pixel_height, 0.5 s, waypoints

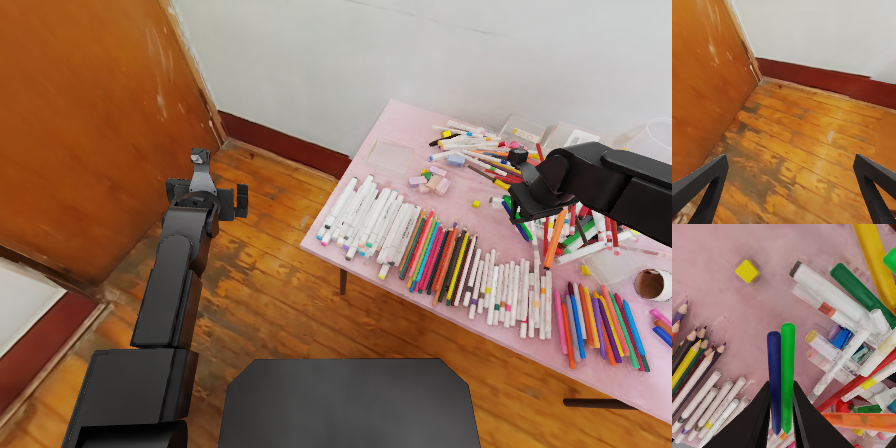R 375 529 319, 1 100 1, 97 -1 25, 16. L -255 509 385, -10 52 85, 99 16 2, 99. Base. Camera 594, 0 87 50, 100 0 0

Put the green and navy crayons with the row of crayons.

R557255064497517501495 B500500501
